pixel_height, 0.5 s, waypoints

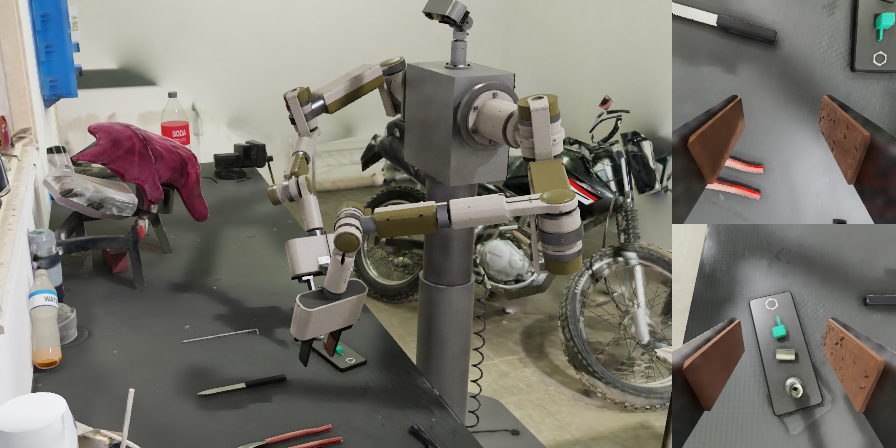R -13 761 1525, 20 81 -55, -94 1 -34, 58. L -39 760 1314, -20 94 28, 81 0 58, 55. Camera 874, 0 34 94, 100 0 0

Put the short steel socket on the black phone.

done
